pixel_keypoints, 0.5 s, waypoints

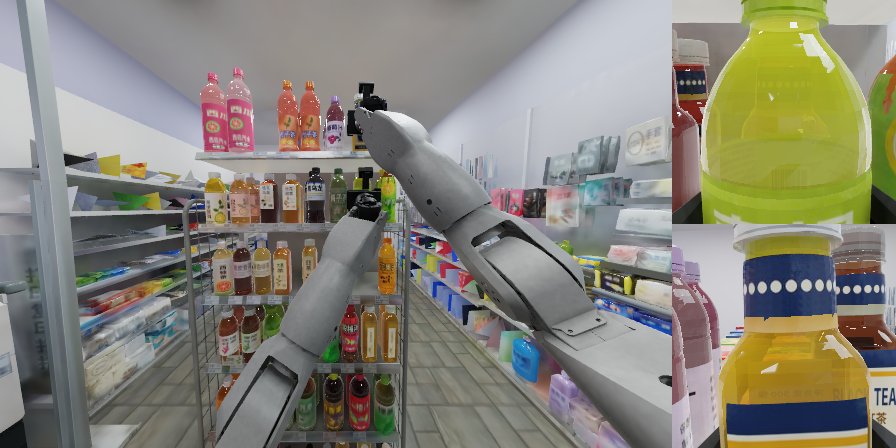R 85 -341 654, -2 -37 93, 100 -1 2, 57. L 94 -105 677, 5 -38 92, 100 0 -5, 63. Base. Camera 61, -1 -100 -9

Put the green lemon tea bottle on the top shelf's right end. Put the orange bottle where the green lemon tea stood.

R531341486511348486538348487 L530466488540452488513452490 B500500500
